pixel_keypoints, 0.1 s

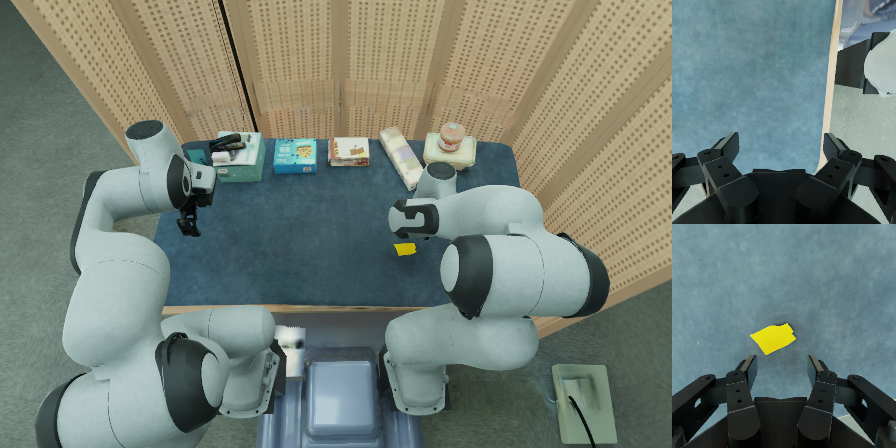R 259 31 1152, 1 50 87, 95 28 -17, 52. L -368 -13 961, -1 52 86, 3 86 -52, 85. Camera 1138, 0 -50 -87

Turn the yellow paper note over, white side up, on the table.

R586491523568516518590521523 L349454500361518500367469500
